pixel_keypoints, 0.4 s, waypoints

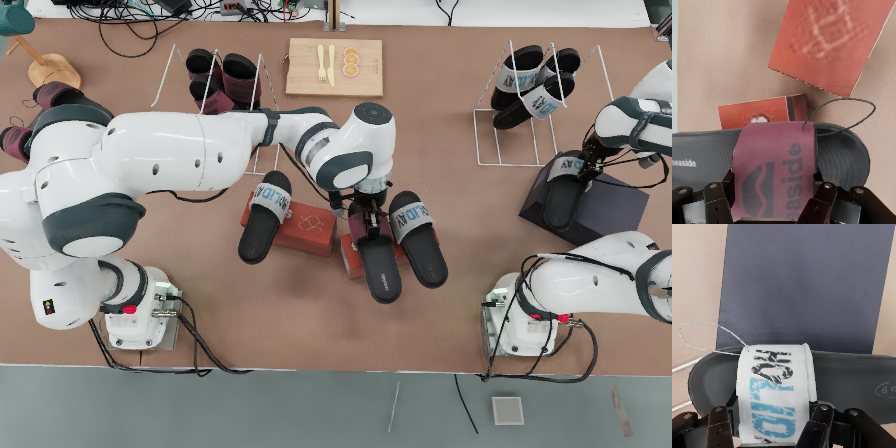R 663 -146 1062, -5 44 90, -37 83 -43, 59. L 82 5 970, 4 57 82, -12 -81 57, 67. Camera 1108, 1 -33 -95

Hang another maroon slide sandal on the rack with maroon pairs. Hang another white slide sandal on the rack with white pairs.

R790355422756394423755411438 L531439414527478413531503434
